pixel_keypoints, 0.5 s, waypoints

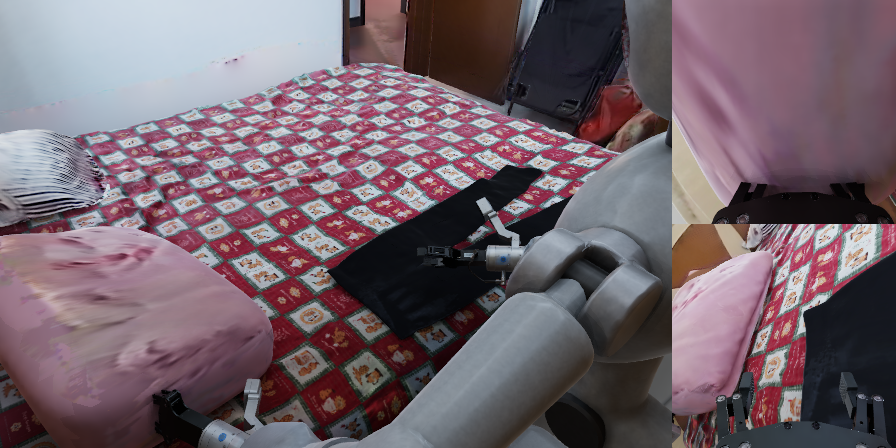R 208 76 1222, -94 0 35, 33 35 88, 69. L -311 300 883, -87 -22 45, -6 94 34, 23. Camera 880, 0 -83 -56

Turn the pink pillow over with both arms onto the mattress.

R608585482551558488556603466 L475725598422701593421686603
